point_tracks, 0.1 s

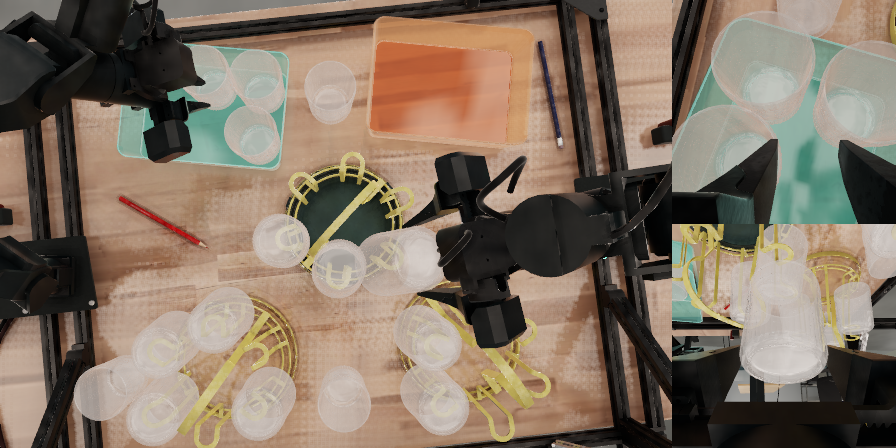R 92 37 516, -70 21 68, 21 97 -8, 70. L -191 -181 661, 54 -10 84, 22 98 -3, 29. Camera 799, 1 -4 -100
0: (528.5, 237.2, 0.434)
1: (411.5, 218.1, 0.519)
2: (430.1, 298.8, 0.512)
10: (120.1, 80.8, 0.561)
11: (202.9, 111.3, 0.660)
12: (195.6, 77.4, 0.662)

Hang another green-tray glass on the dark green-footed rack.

0: (520.0, 240.7, 0.431)
1: (411.5, 224.2, 0.524)
2: (426.1, 293.0, 0.518)
10: (129.1, 73.3, 0.561)
11: (203.3, 108.7, 0.668)
12: (195.9, 74.8, 0.670)
